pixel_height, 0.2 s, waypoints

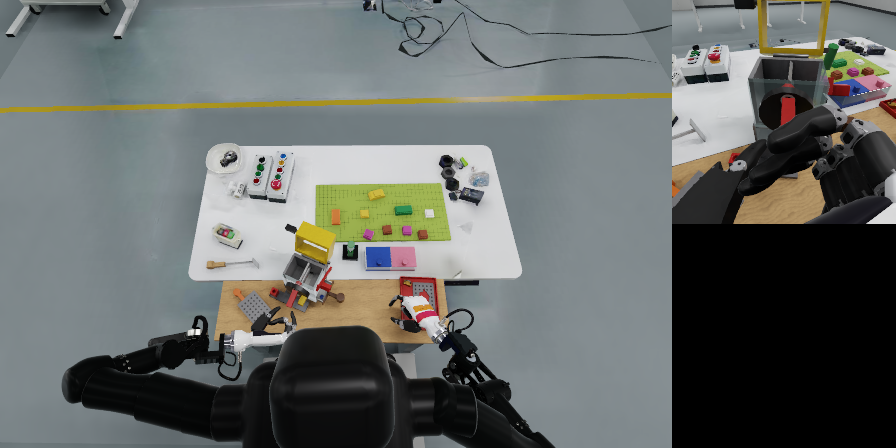R 176 1088 241, -89 45 2, -9 -22 97, 32, tips -71 110 181, -80 171 201, -69 120 145, -87 120 134, -108 124 126. L -144 1013 228, 32 42 85, 94 -1 -35, 33, tips -1 139 171, 4 196 183, 17 143 132, 32 153 122, 53 161 116. Camera 1193, 0 89 45, 100 0 0

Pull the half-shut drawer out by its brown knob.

R375305115503471492506t500500500i500500500 L285311180500500500504t500501500i500499500
